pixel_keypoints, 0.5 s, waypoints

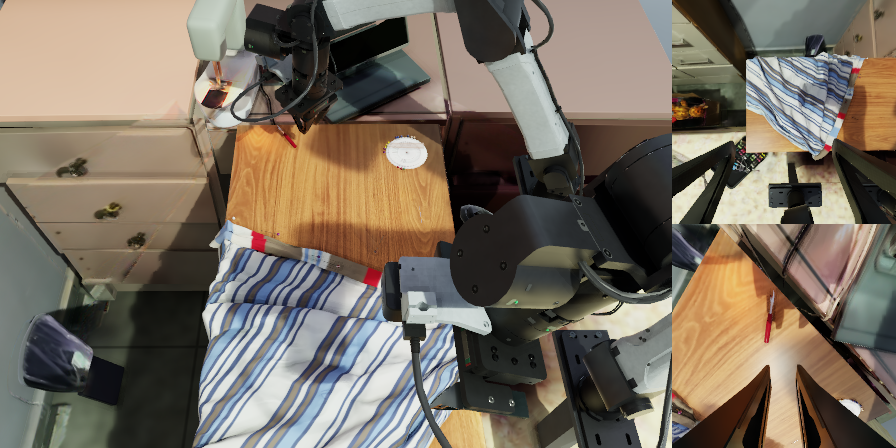R -50 -182 1009, -7 51 86, 70 -59 41, 28. L 93 113 514, -47 49 73, -1 -84 55, 98. Camera 797, 0 -56 -83

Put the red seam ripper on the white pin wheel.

R452279504440356508464339505 L697607500595597500609783499
